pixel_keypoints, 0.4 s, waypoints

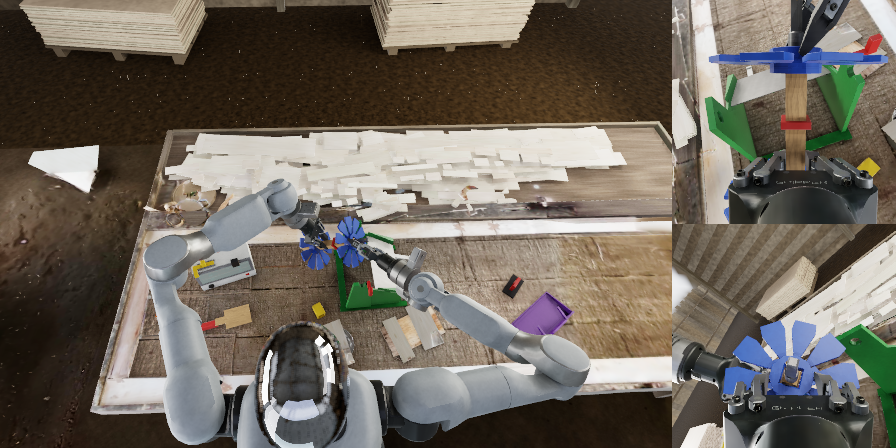R 63 58 1250, -64 -42 64, 61 23 76, 54. L -31 73 1325, 45 49 74, -21 87 -45, 22. Camera 1412, 2 -55 -84

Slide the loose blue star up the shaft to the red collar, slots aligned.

R537554515508526527514529502 L474506500491535503492527496
